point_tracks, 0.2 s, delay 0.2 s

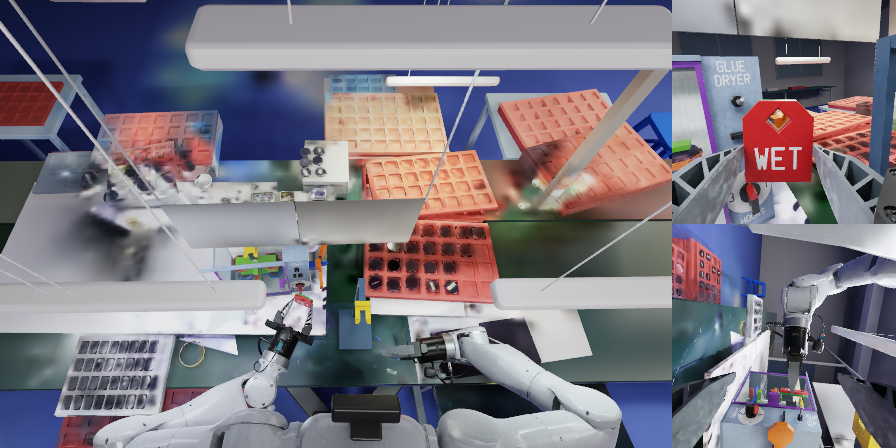R 144 357 1022, -100 5 -4, 2 -41 -91, 82. L -97 232 1064, 36 -81 47, 93 36 -11, 54. Camera 1284, 1 -49 -87
0: (430.4, 349.8, 1.028)
1: (385.2, 354.4, 1.069)
2: (390.6, 351.0, 0.976)
10: (284.6, 344.2, 1.008)
11: (314.2, 309.3, 1.061)
12: (290.8, 299.6, 1.068)

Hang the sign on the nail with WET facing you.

0: (430.5, 350.1, 1.028)
1: (385.3, 354.8, 1.069)
2: (390.6, 351.3, 0.976)
10: (299.7, 334.8, 1.009)
11: (303.4, 292.4, 1.069)
12: (292.1, 293.4, 1.067)
